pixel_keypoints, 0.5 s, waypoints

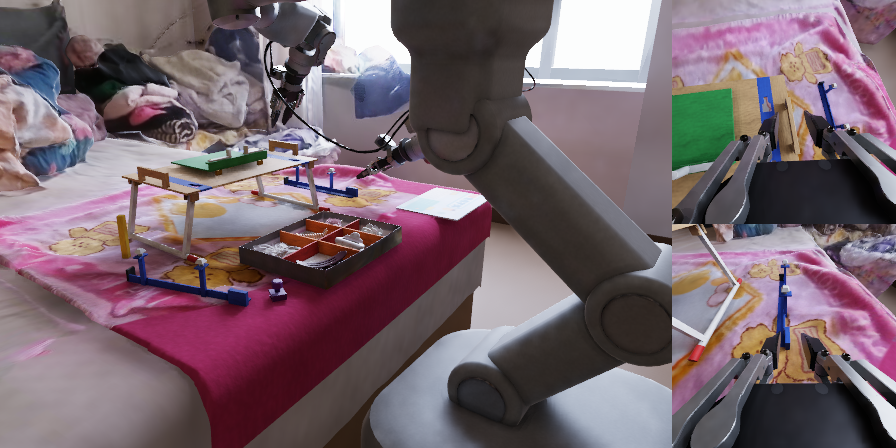R 80 -145 1609, -67 34 66, 61 -27 75, 31. L -159 -281 1489, -33 67 67, 69 -31 65, 35. Camera 466, 0 -94 -33

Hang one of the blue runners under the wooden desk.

R555404500521430502530426498 L453306511449356512433364506
